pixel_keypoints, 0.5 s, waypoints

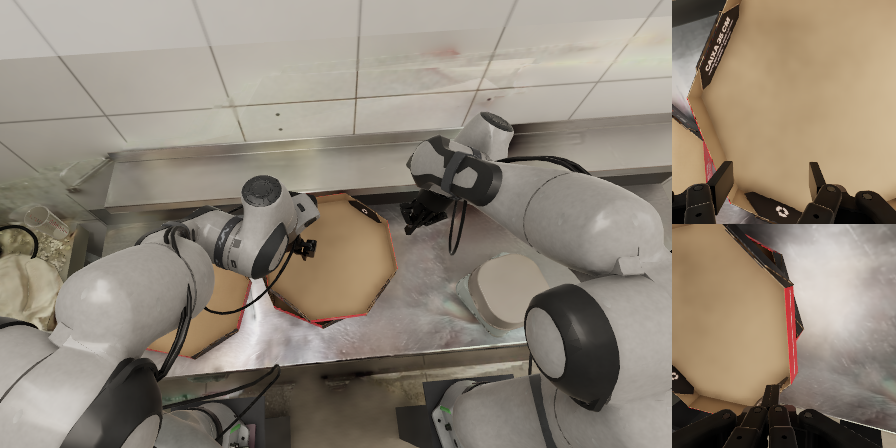R 184 12 1011, -33 58 75, 93 8 35, 1. L -111 74 1020, 5 38 92, 98 17 -13, 66. Camera 1213, -1 -42 -91

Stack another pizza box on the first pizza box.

R578452485552497488556498485 L426513498452539501421541493
